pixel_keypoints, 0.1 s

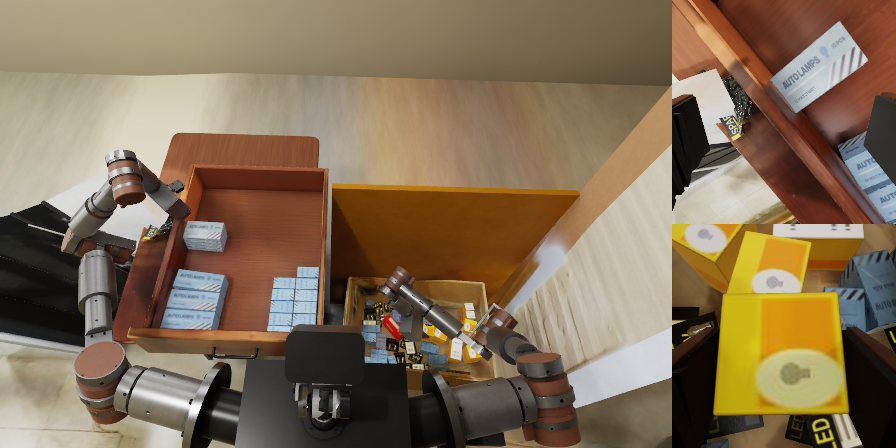R 317 371 1441, 55 55 63, -22 82 -53, 48. L -431 -51 1089, 0 27 96, 74 65 -18, 72. Camera 1121, 2 -54 -84

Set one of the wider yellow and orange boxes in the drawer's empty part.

R574633492590643490589665494 L321448500351487501330456499
